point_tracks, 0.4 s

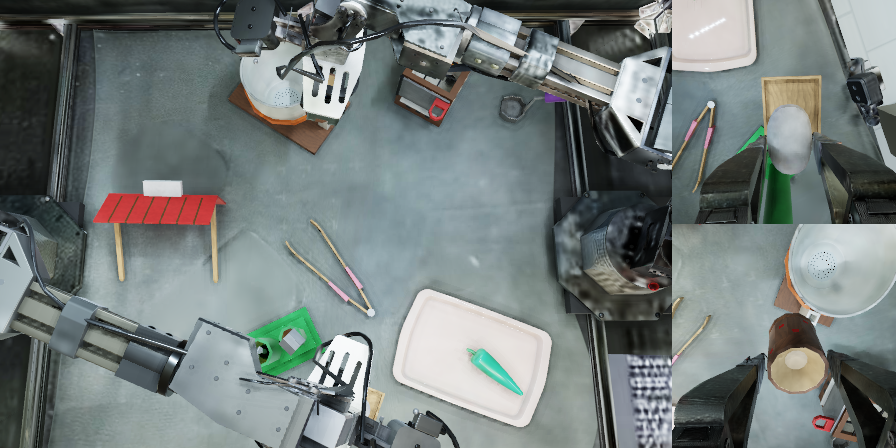R -15 -175 689, -20 16 97, 17 -97 19, 45. L 8 214 632, 21 30 93, -37 91 -20, 35. Camera 845, 2 -21 -98
0: (344.8, 45.4, 0.573)
1: (320.4, 112.9, 0.683)
2: (329.2, 67.3, 0.695)
10: (317.9, 405.0, 0.520)
11: (334.2, 425.3, 0.626)
12: (350.9, 380.6, 0.637)

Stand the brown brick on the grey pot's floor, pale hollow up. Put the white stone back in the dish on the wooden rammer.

0: (306.3, 6.8, 0.601)
1: (278.1, 65.4, 0.711)
2: (296.4, 32.7, 0.722)
10: (316.7, 407.0, 0.535)
11: (334.1, 422.8, 0.642)
12: (348.0, 387.6, 0.651)
